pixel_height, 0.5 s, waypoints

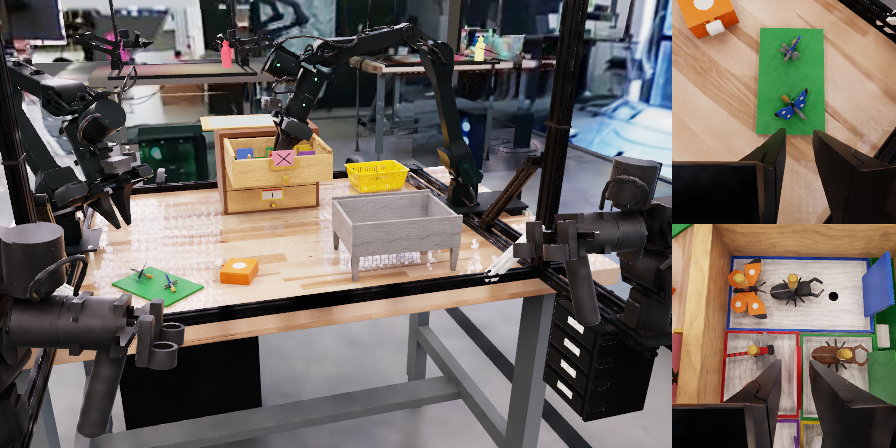R -130 327 1295, -45 88 -13, -26 0 97, 16. L -397 390 1028, 38 89 -26, -55 0 -83, 18. Camera 503, 0 36 93, 100 0 0

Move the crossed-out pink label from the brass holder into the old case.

R281137216500499500501 L122221113500500500499
